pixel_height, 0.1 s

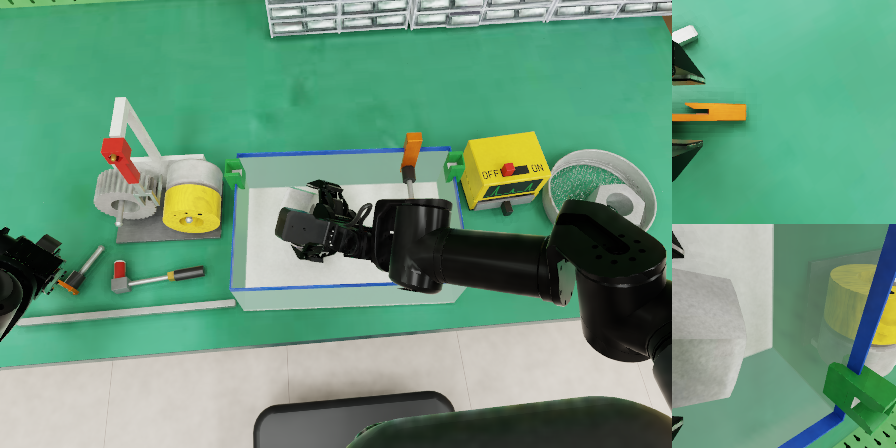R -66 823 399, -57 61 55, 26 -50 83, 106. L -519 794 274, -45 86 23, 46 0 89, 43. Camera 862, 0 91 42, 100 0 0

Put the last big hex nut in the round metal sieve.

R301213040500500500460 L036272068500500500501
